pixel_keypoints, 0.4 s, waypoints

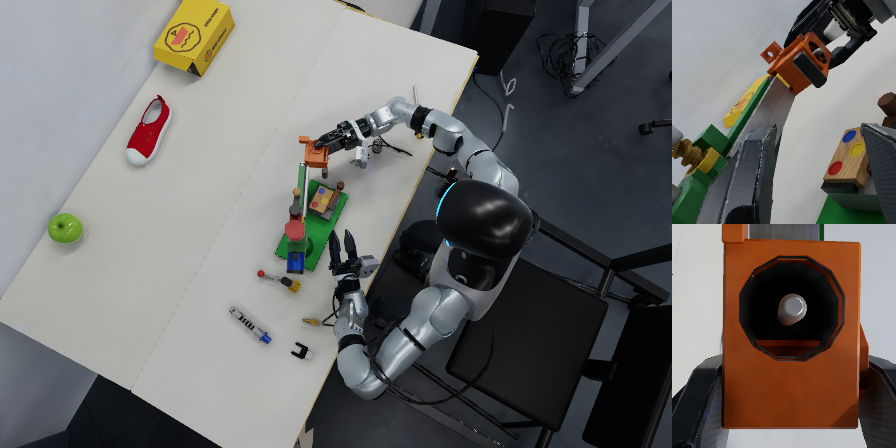R -42 -184 1101, -90 42 -10, -1 -25 -97, 46. L 10 24 1043, -16 -98 15, 73 -1 69, 38. Camera 1159, 0 -24 -97

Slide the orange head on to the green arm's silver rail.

R527358500483391481482385520 L517599506517520501494524503
